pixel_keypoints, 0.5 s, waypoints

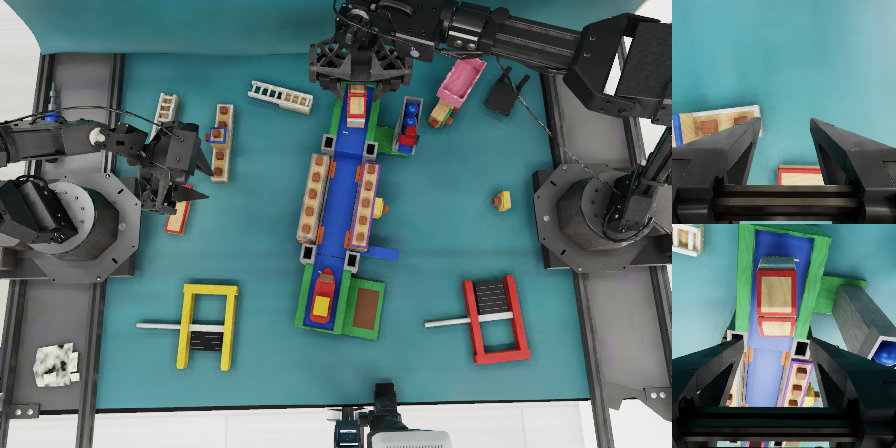R 37 -218 704, 0 21 98, 100 4 -1, 50. L -236 -72 758, 50 24 83, -15 97 -19, 37. Camera 800, 0 -21 -98

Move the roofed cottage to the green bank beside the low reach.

R525265568502321557539324557 L311403500366461501372419499
